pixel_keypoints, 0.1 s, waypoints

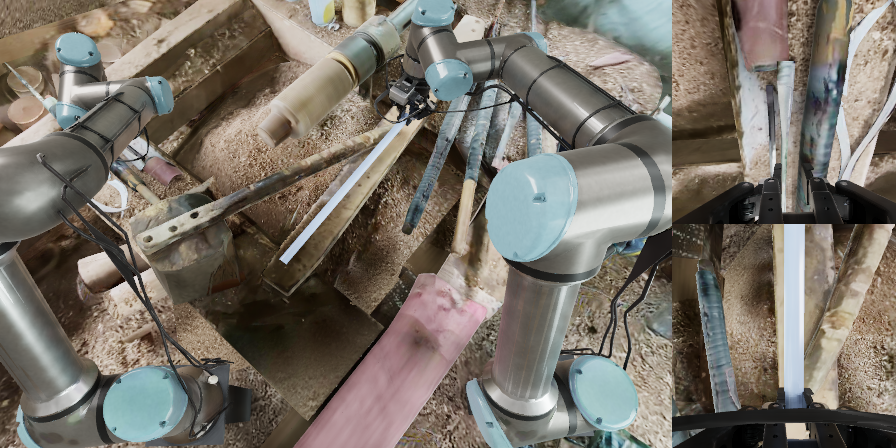R 179 -273 1036, -2 41 91, -80 -55 23, 20. L -622 -258 1093, -32 31 89, -62 65 -45, 23. Camera 968, -2 -42 -91

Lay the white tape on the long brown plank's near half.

R569313486564366490558359486 L263320500266364502278353499
